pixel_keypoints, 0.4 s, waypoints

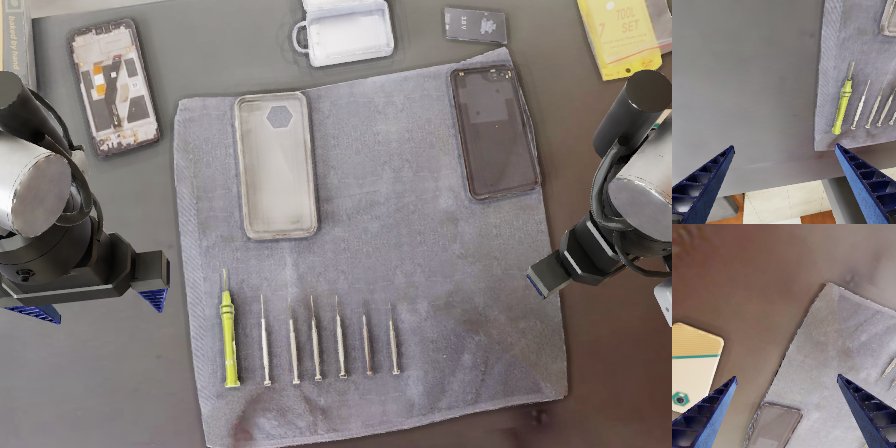R 253 40 1036, 1 38 93, -85 50 -19, 103. L -226 84 1026, 15 41 90, 99 -12 -11, 103. Camera 1117, 0 -25 -97

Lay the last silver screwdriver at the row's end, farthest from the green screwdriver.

done
